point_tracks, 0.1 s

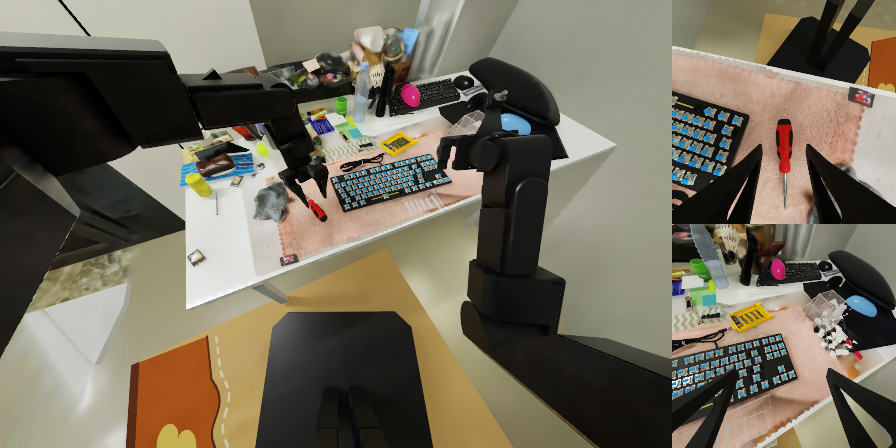R 303 -181 453, 10 -43 90, 99 -4 -13, 99. L -53 -64 477, 31 78 54, -81 52 -27, 48. Base. Camera 447, 0 -50 -86
0: (494.2, 153.5, 0.345)
1: (435.4, 151.2, 0.461)
2: (488.8, 146.7, 0.445)
10: (294.6, 152.1, 0.412)
11: (303.6, 205.5, 0.467)
12: (326.3, 192.5, 0.486)
base: (0.000, 0.000, 0.000)

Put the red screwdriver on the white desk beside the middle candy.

0: (494.1, 153.5, 0.345)
1: (435.4, 151.2, 0.461)
2: (488.7, 146.7, 0.445)
10: (295.1, 154.7, 0.415)
11: (302.9, 207.4, 0.470)
12: (325.6, 194.9, 0.490)
